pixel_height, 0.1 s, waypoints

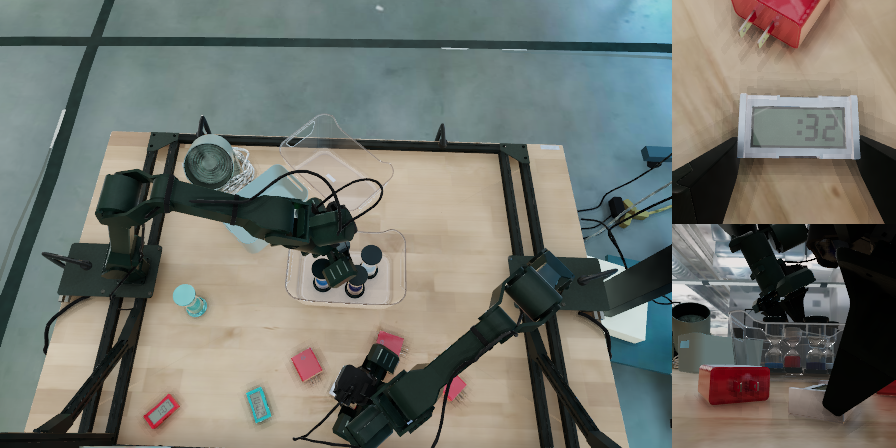R 42 997 89, -45 86 24, 47 0 89, 62. L 20 908 370, 47 85 22, -42 -1 91, 57. Camera 1014, 1 91 42, 100 -1 0

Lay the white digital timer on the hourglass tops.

R356369067500500500460 L340243120500501500501
